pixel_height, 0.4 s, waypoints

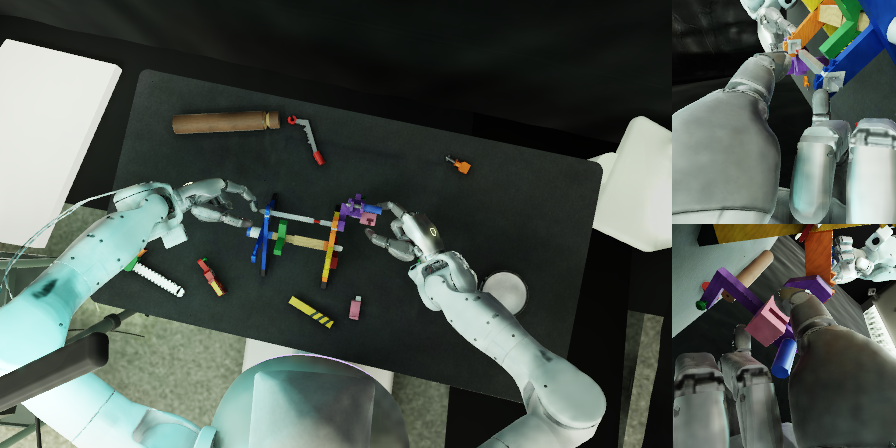R 80 1185 54, -87 46 19, -29 -15 -95, 36, tips -52 -74 200, -48 -118 200, -27 -79 96, -7 -82 91, 12 -87 82. L -184 1109 63, 79 35 -50, 12 71 69, 33, tips -52 74 195, -52 118 196, -26 78 96, -7 82 92, 11 86 82. Camera 1287, 0 100 4, 100 0 0

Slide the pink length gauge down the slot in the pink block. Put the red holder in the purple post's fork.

R373222102500500500503t500500500i500500500r500500500 L250216189500500500499m500500500r500500500
